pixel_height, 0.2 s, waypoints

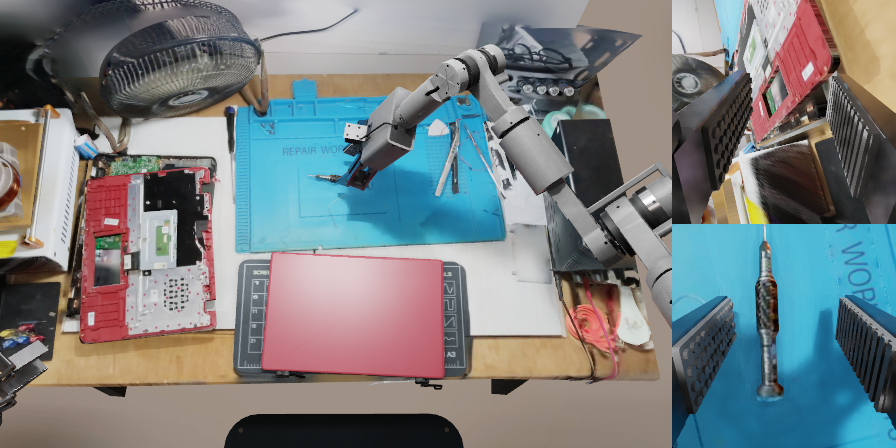R 22 1085 552, -41 91 6, 18 1 98, 52. L -445 1039 207, 56 48 67, -30 88 -37, 38. Camera 1130, 0 93 38, 100 0 0

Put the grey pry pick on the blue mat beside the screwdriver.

R399134054494530487501 L033361089500499500502
